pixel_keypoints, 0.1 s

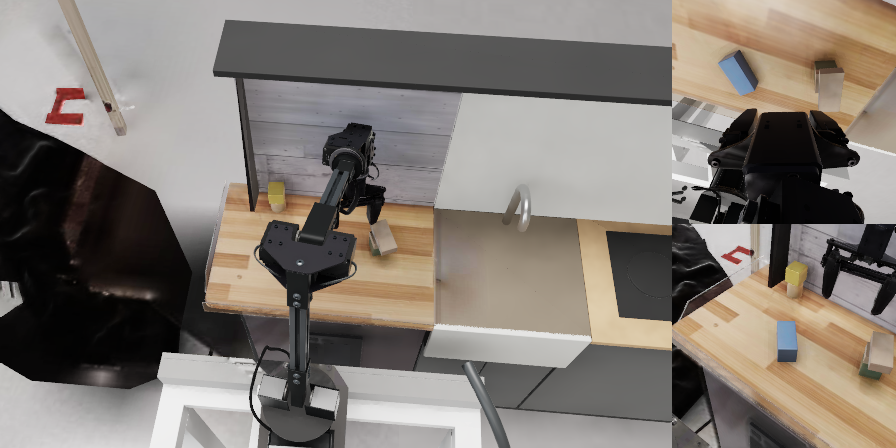R 27 -11 1021, -4 72 69, 98 -12 18, 51. Camera 995, 0 -51 -86

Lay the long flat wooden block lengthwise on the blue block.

R526405494501493498543484498
